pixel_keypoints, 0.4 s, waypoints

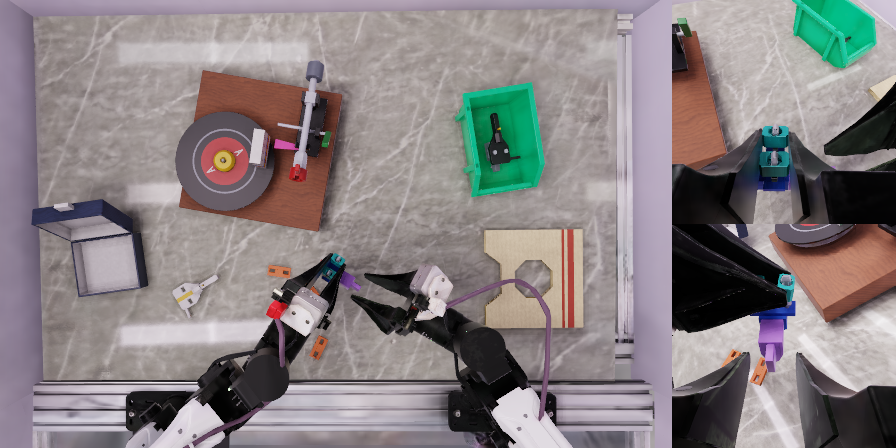R 47 103 717, -86 -49 14, 50 -79 35, 38. L -4 66 696, 54 -83 16, 84 52 -15, 21. Camera 856, -1 0 -100

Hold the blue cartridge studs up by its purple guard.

R595653499520620498539571501 L458660500504564496494554491
